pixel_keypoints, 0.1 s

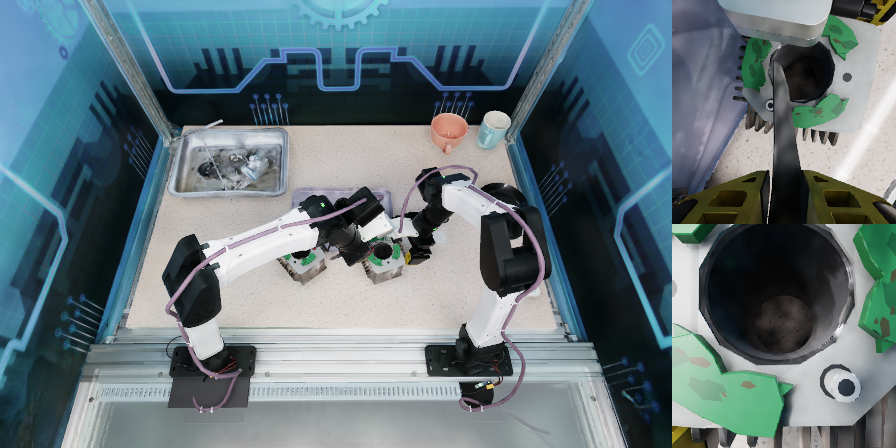R 170 62 996, -46 59 67, -33 -81 49, 72. L 56 58 892, 32 27 91, 48 78 -40, 17. Camera 960, -1 -50 -86

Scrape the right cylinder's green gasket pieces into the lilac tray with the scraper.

R592495499568550505558518492 L511530503528551507524541499
